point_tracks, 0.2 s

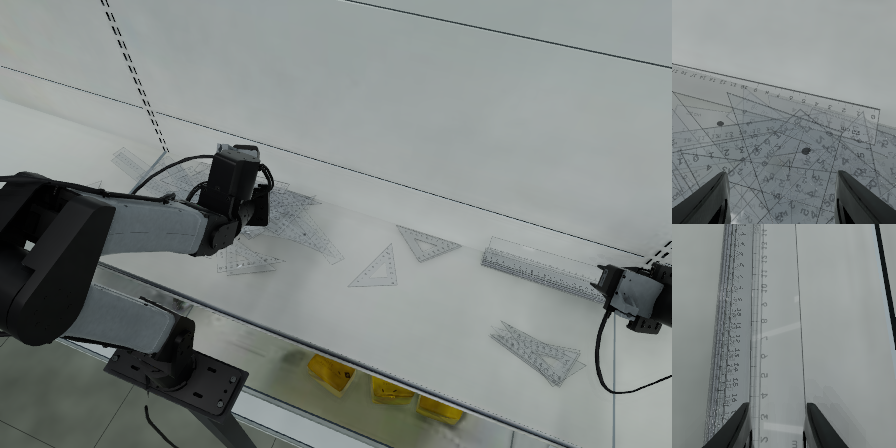R 426 87 743, -43 -27 86, 28 -95 -16, 27. L -162 -52 854, 1 -27 96, 100 5 1, 52. Camera 725, 0 -58 -82
0: (684.3, 310.9, 0.639)
1: (597.9, 292.3, 0.746)
2: (608.9, 264.7, 0.739)
10: (233.0, 211.2, 0.738)
11: (267.1, 196.4, 0.854)
12: (227.7, 194.5, 0.854)

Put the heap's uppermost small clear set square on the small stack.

0: (681.5, 313.8, 0.644)
1: (596.2, 294.0, 0.750)
2: (606.3, 268.8, 0.744)
10: (233.4, 213.4, 0.740)
11: (267.6, 198.5, 0.856)
12: (228.5, 196.7, 0.856)
